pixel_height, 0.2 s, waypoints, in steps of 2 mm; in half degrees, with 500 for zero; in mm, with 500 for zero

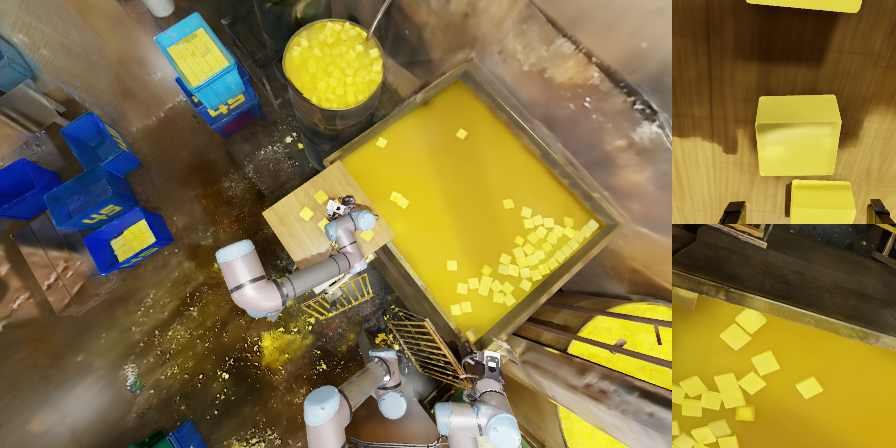R 498 1006 -282, 28 87 40, -81 -1 59, 88. L -5 1274 310, -40 81 43, -73 0 -68, 66. Camera 2077, 0 99 16, 100 0 0

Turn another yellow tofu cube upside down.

L335204402502500502501
